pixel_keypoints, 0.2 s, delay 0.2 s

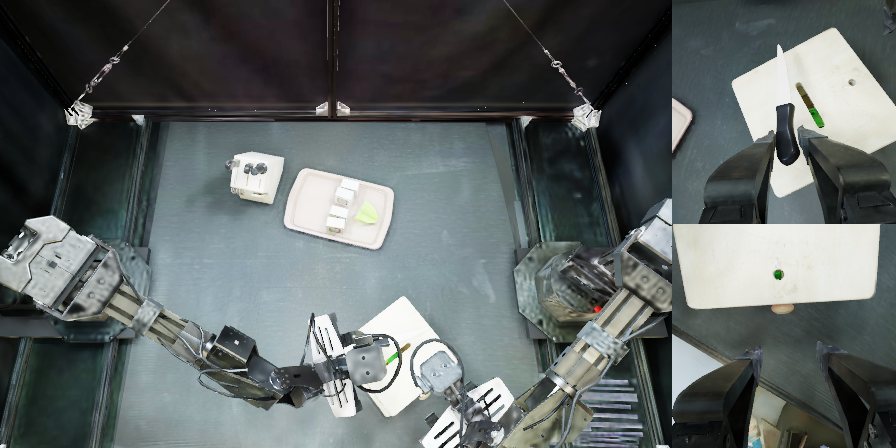R 180 303 836, -17 11 98, 81 -55 20, 40. L 58 203 838, 68 -7 73, 27 95 -16, 16. Camera 1016, 1 -37 -93

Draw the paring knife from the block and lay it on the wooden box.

R640804500593791499622755501 L484728533540710521537692519
